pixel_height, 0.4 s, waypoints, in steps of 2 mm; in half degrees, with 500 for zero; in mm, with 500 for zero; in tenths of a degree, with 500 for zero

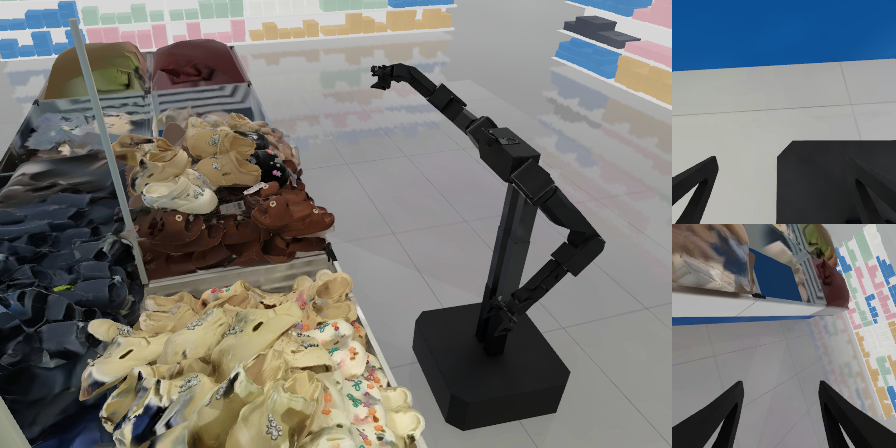R 184 802 2517, -68 44 59, 12 -73 67, 58. L 624 1478 1519, -70 70 -14, -20 0 98, 100. Base. Camera 2191, 0 55 84, 100 0 0

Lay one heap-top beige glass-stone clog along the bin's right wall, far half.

R373081694500500501502 L491324357500500500499 B516509502
